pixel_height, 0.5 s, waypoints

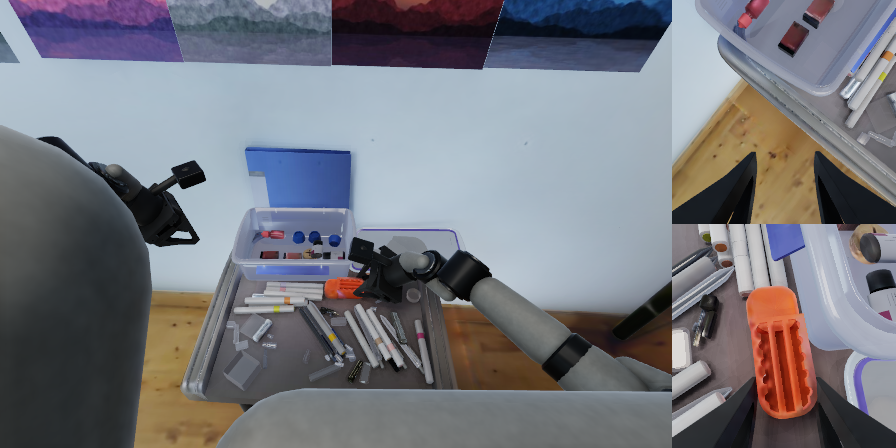R 58 595 409, -65 74 18, 18 -9 98, 35. L -271 457 428, 37 89 27, 60 0 -80, 37. Base. Camera 629, 1 71 71, 100 -1 0

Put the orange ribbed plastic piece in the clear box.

R373282093496497497465 L189233172500500500501 B500500500
